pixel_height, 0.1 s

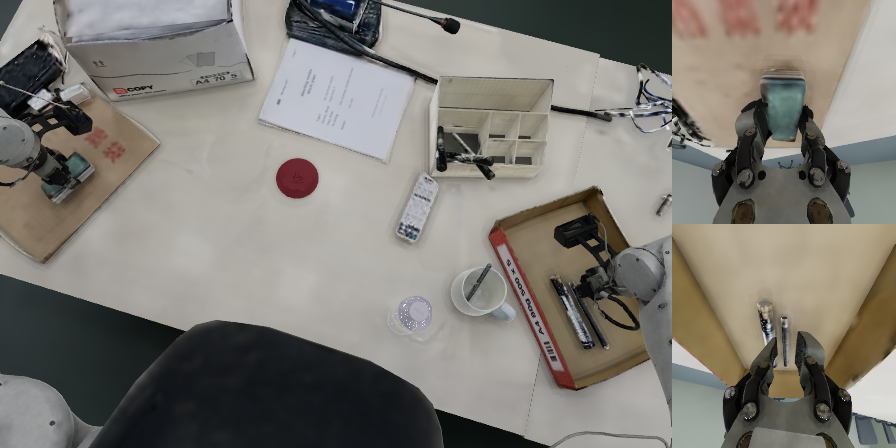R 480 962 105, 0 100 -1, 92 1 38, 25. L -551 967 330, 1 100 1, 77 0 -64, 39. Camera 1012, 0 97 23, 100 0 0

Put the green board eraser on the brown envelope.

R586287050500500500501 L068178034500500500461
